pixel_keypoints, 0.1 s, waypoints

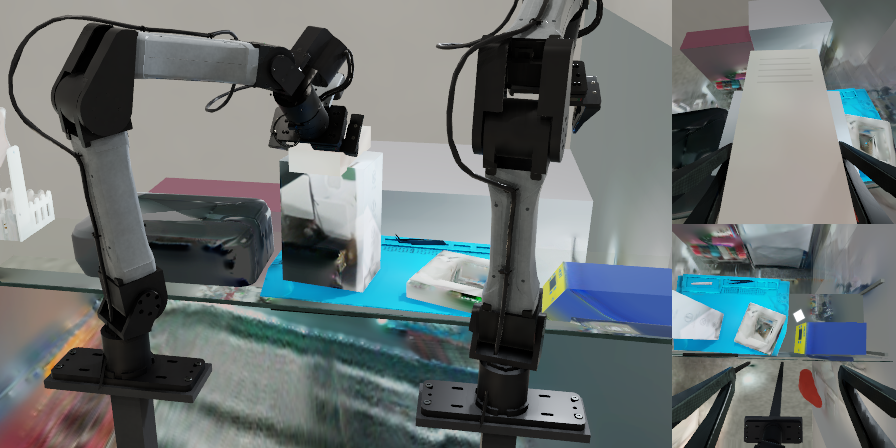R 296 -149 1109, 7 64 76, 99 5 -13, 98. L -18 -127 1250, 23 33 91, 95 11 -28, 98. Camera 580, 0 -93 -36

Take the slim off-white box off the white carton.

R713249500 L470347504522402503456392503
